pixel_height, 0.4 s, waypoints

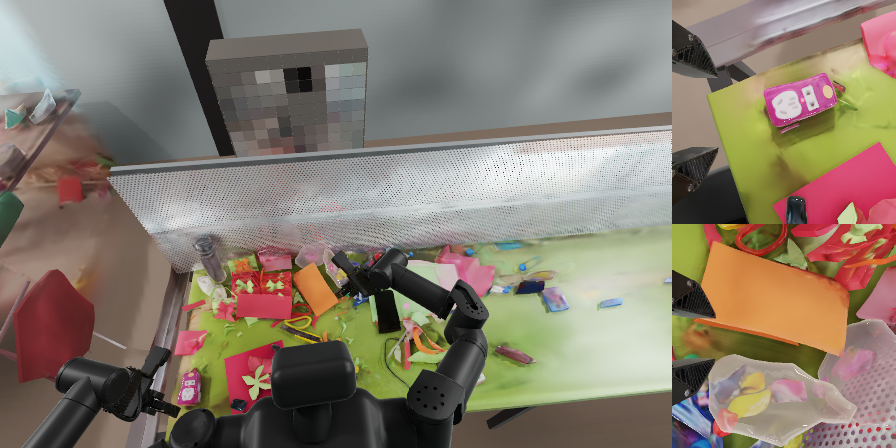R -4 1187 653, -35 88 33, 70 1 72, 38. L -524 1115 226, 1 100 3, 97 0 -24, 65. Camera 1264, -2 77 63, 100 3 0

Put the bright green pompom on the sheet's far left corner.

R350284073501504502501 L165410149500500500501
